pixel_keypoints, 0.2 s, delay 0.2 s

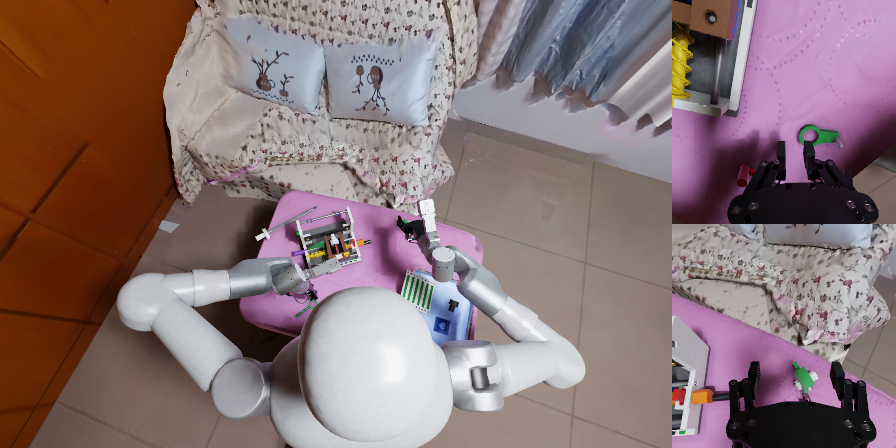R 254 -21 1120, -15 -54 83, 98 -19 5, 69. L -83 228 1164, 20 28 94, 49 80 -35, 18. Camera 1262, -2 -37 -93

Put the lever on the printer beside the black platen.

R588521500561494500588487500 L460609499473623498466605501
